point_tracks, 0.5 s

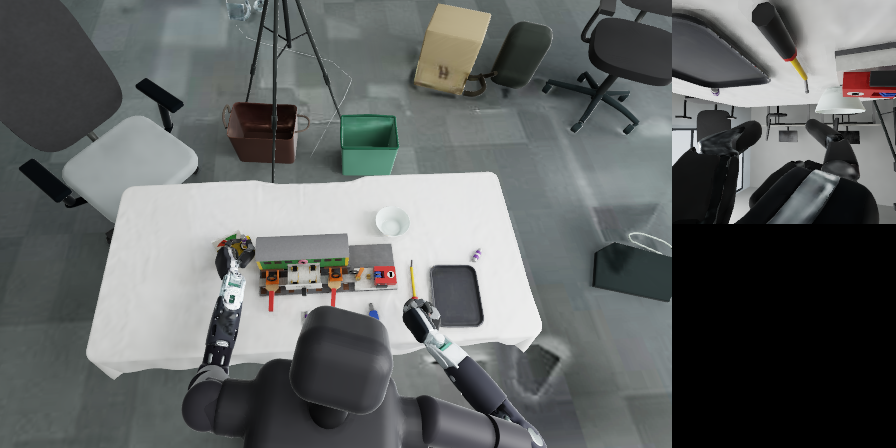R 245 234 1118, 25 -53 81, -96 -27 12, 40, tips 17 11 127, 21 79 147, 6 39 86, -11 34 83, -29 33 81. L -297 58 1229, 24 -45 86, -95 -30 10, 17, tips -35 14 128, -32 64 144, -11 34 85, 6 36 82, 22 39 80. Camera 1197, 2 -46 -89
0: (416.2, 335.1, 1.021)
1: (429.6, 306.8, 1.114)
2: (409.7, 300.8, 1.122)
3: (0.017, 0.011, 0.127)
4: (0.021, 0.079, 0.147)
5: (0.006, 0.039, 0.086)
6: (-0.011, 0.034, 0.083)
7: (-0.029, 0.033, 0.081)
10: (225.8, 262.1, 1.126)
11: (238.6, 240.3, 1.231)
12: (249.1, 243.8, 1.227)
13: (-0.035, 0.014, 0.128)
14: (-0.032, 0.064, 0.144)
15: (-0.011, 0.034, 0.085)
16: (0.006, 0.036, 0.082)
17: (0.022, 0.039, 0.080)

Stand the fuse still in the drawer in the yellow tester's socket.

0: (416.2, 335.1, 1.021)
1: (430.4, 307.0, 1.114)
2: (408.8, 300.5, 1.122)
10: (226.5, 263.1, 1.134)
11: (241.5, 242.2, 1.238)
12: (247.2, 244.1, 1.236)
13: (-0.035, 0.013, 0.128)
14: (-0.032, 0.065, 0.144)
